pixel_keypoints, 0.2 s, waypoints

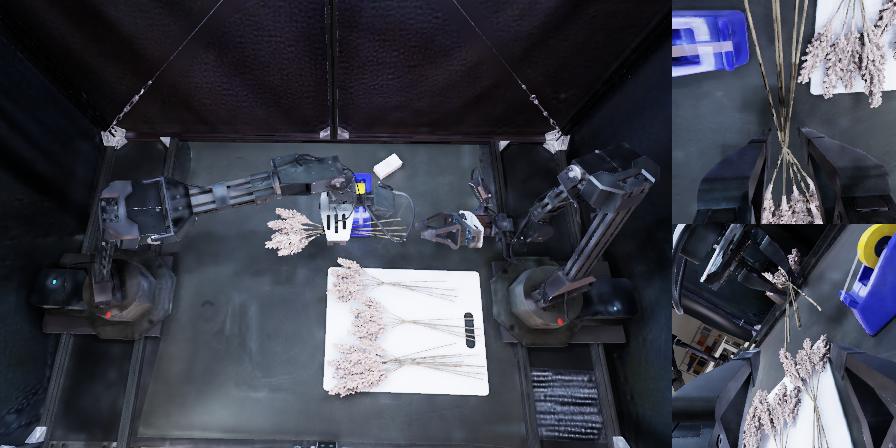R 190 13 900, -100 0 1, 1 -27 96, 54. L -1 9 897, 6 45 89, 1 89 -45, 20. Camera 971, 0 -34 -94

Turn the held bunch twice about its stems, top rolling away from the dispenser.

R640508501589516496581502504 L496466499499513504499500494
